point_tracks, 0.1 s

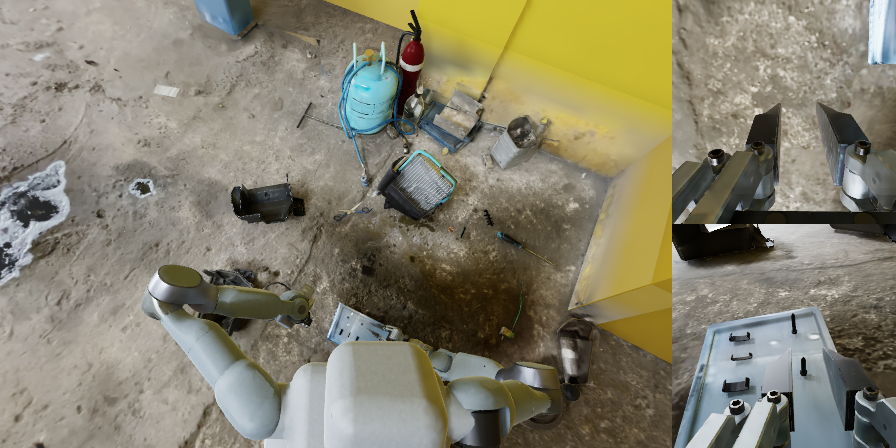R 136 401 1409, -80 -30 52, 52 -78 35, 22. L -126 363 1344, 0 40 92, 89 41 -19, 23. Camera 1548, -1 -40 -92
0: (398.2, 341.4, 1.347)
1: (368.1, 331.7, 1.401)
2: (373.4, 322.1, 1.416)
10: (299.1, 316.3, 1.234)
11: (307.3, 324.4, 1.340)
12: (297.2, 319.0, 1.348)

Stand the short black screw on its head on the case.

0: (405.3, 343.4, 1.306)
1: (374.0, 333.4, 1.360)
2: (379.3, 323.5, 1.374)
10: (299.1, 316.3, 1.234)
11: (307.3, 324.4, 1.340)
12: (297.2, 319.1, 1.348)
